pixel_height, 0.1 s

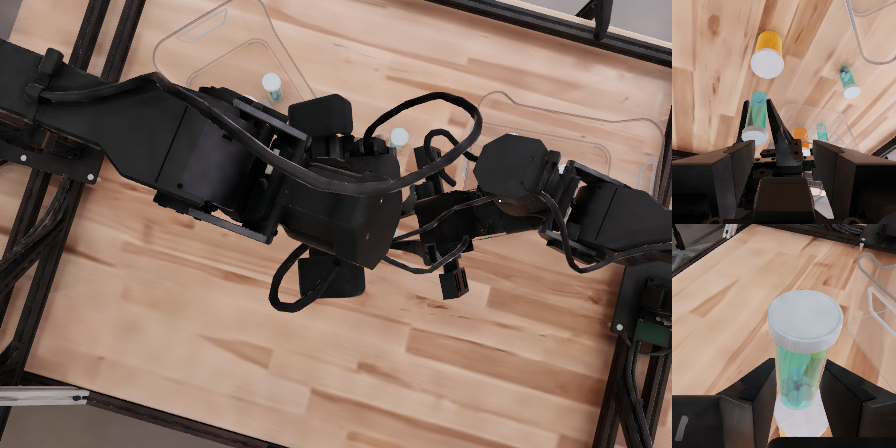R 63 587 32, -85 51 -16, -18 0 98, 22. L 23 508 59, 46 89 3, -7 0 100, 46. Camera 726, 1 100 7, 100 -1 0

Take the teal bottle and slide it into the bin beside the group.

R371213146500512500478 L355204218500500500501
